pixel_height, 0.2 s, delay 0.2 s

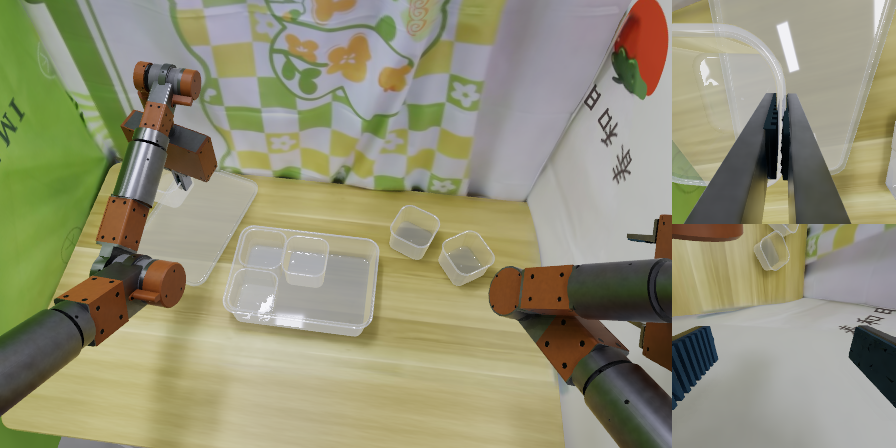R 373 575 275, 6 83 56, 9 -56 82, 88. L -311 847 620, -4 100 3, 93 5 -37, 2. Camera 953, 0 85 52, 100 0 0

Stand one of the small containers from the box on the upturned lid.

R637278378500500500500 L187188083500501500498
